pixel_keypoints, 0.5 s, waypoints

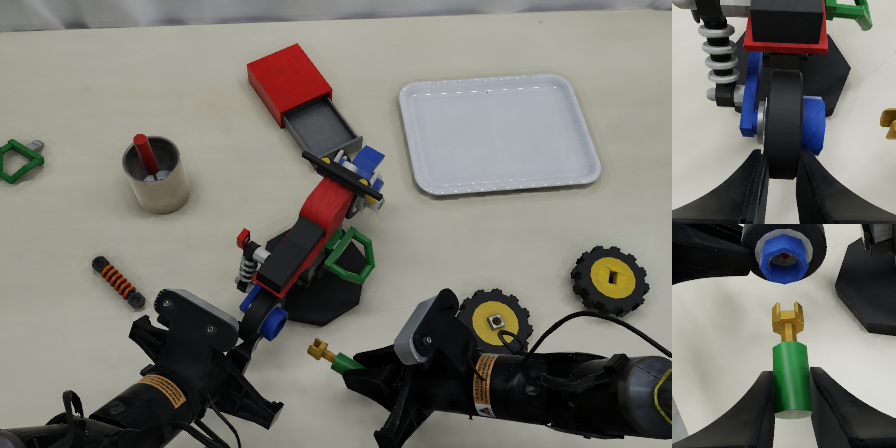R 27 153 660, -81 5 58, 47 -53 70, 19. L -100 121 667, 37 -25 90, 85 48 -21, 18. Camera 737, 4 -47 -88

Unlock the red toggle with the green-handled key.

R611721510502717519512697499 L340752502415676504400661498
